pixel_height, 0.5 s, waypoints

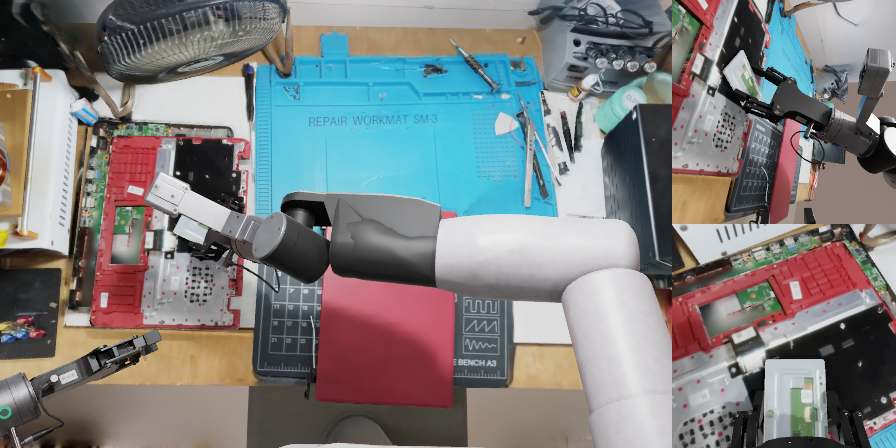R -189 947 200, -53 81 26, 44 0 90, 59. L -237 836 26, 81 42 41, 38 -91 19, 33. Camera 987, 0 98 21, 100 0 0

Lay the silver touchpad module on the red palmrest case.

R207228038500501500459 L147344151500500500501
